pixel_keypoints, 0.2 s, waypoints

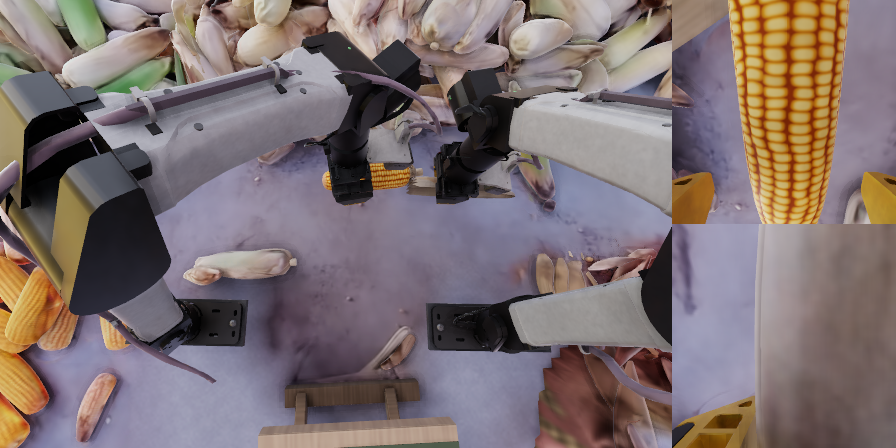R 209 -73 586, -4 24 97, -2 97 -24, 24. L 24 -93 529, 6 21 98, 15 96 -22, 73. Camera 660, -1 -23 -97

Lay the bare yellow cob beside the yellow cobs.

R633405500604439495605452505 L513383556517468541509395545
